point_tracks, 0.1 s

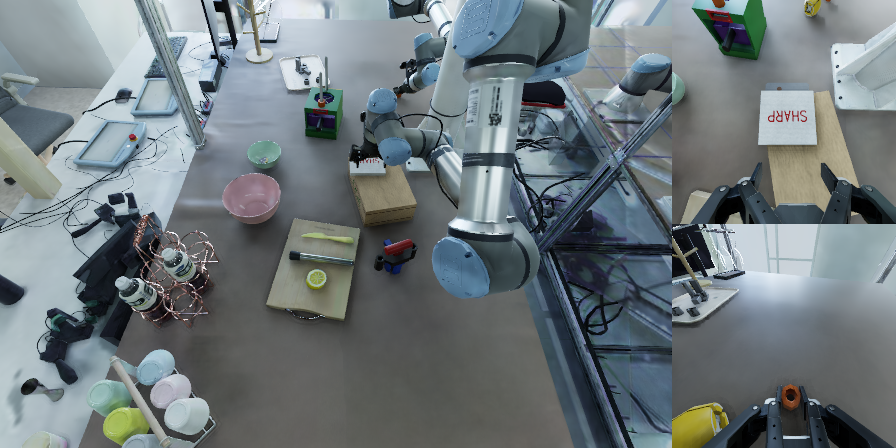R 305 -638 1670, -26 -12 96, 93 -29 21, 29. L 119 -198 1178, -1 39 92, 100 0 1, 88. Camera 1000, 1 -59 -81
0: (410.6, 85.7, 1.555)
1: (394.6, 93.2, 1.665)
2: (403.6, 91.2, 1.675)
10: (374.6, 144.8, 1.067)
11: (386.6, 166.0, 1.178)
12: (355.0, 166.1, 1.178)

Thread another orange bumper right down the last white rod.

0: (411.0, 84.3, 1.548)
1: (397.6, 91.3, 1.661)
2: (401.3, 90.5, 1.666)
